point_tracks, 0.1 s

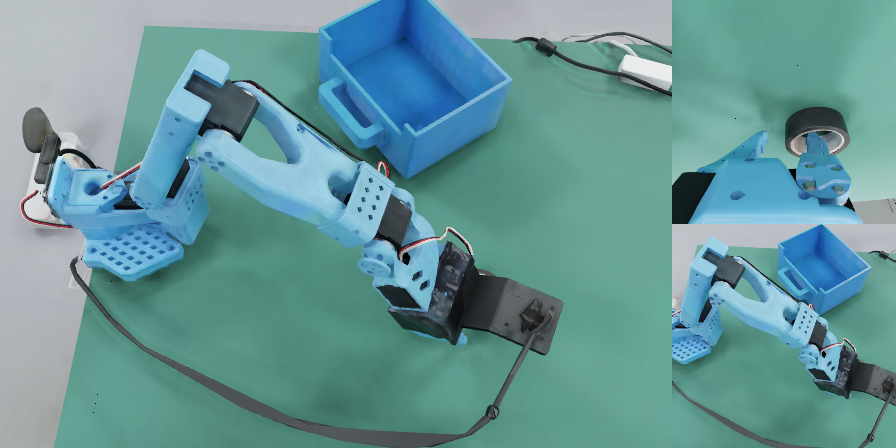R 112 84 598, 46 56 69, 34 -83 45, 30. Camera 583, 0 -48 -88
0: (410.4, 246.4, 0.516)
1: (456.1, 345.4, 0.587)
2: (470.6, 294.7, 0.609)

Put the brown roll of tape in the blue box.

0: (409.8, 246.8, 0.516)
1: (460.4, 330.1, 0.594)
2: (466.2, 309.9, 0.603)
